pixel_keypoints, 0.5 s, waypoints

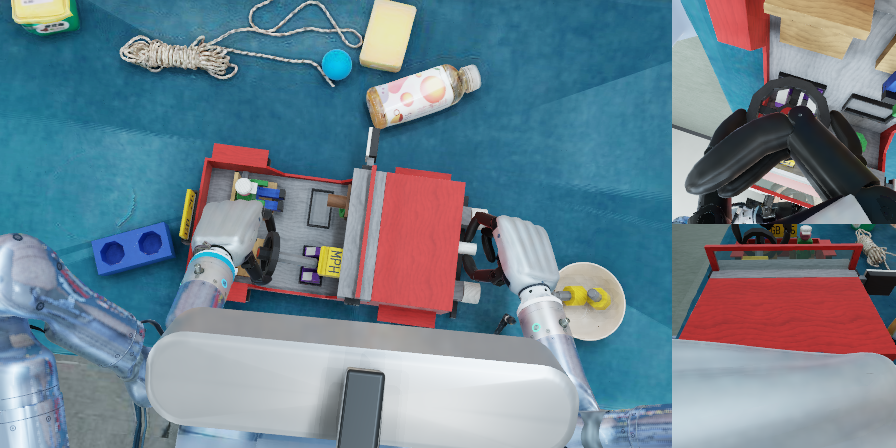R 185 36 1000, -86 -3 52, 14 -97 17, 16, tips -28 100 105, -50 114 131, -53 87 95, -55 85 65, -70 83 53. L -98 45 1001, 62 39 68, 6 -89 46, 68, tips 27 89 129, 45 142 141, 38 76 82, 48 74 63, 62 70 51. Camera 1112, 0 -17 -99

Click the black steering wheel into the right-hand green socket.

R714545500629548501629528499t500500500i500500500 L373503508438531496435570516t500500500i500500500
